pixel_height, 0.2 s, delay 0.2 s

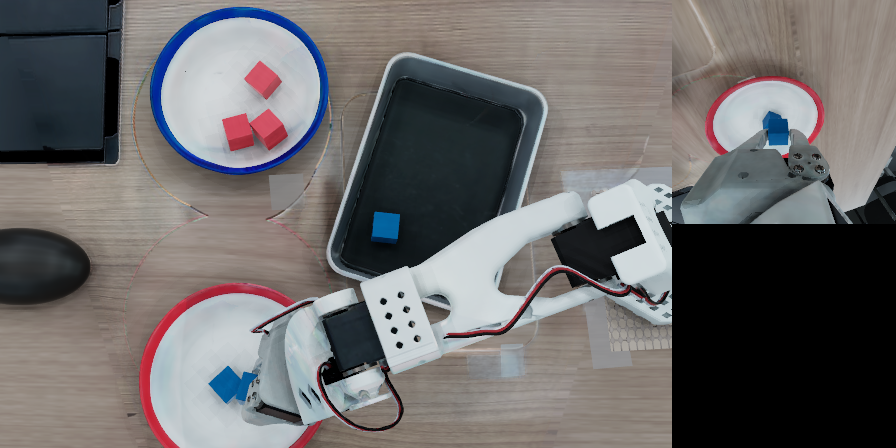R -57 600 7, -40 91 -13, -22 -23 -95, 19. Camera 666, 0 98 21, 100 0 0

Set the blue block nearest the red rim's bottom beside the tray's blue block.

R292364072505492500487
